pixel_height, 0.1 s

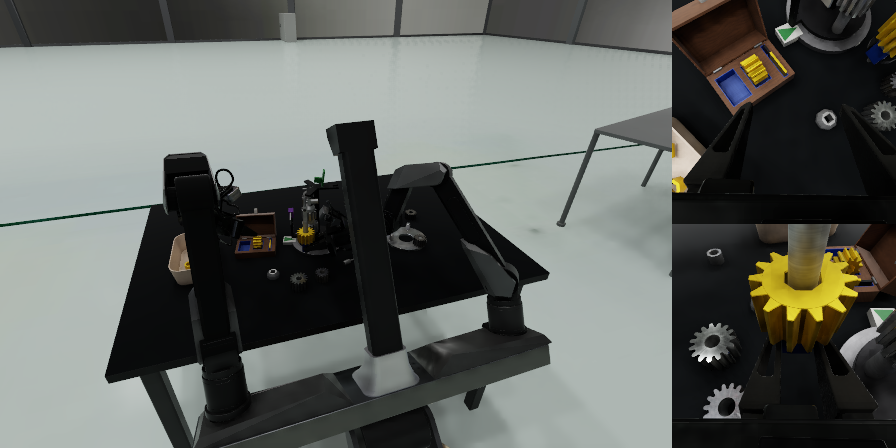R -85 603 847, -95 30 -2, -3 -2 100, 22. L -258 535 824, 44 64 63, 85 -6 -53, 70. Camera 680, 0 53 85, 100 0 0

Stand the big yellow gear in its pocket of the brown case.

R307246077500500500478 L255232144511505494501
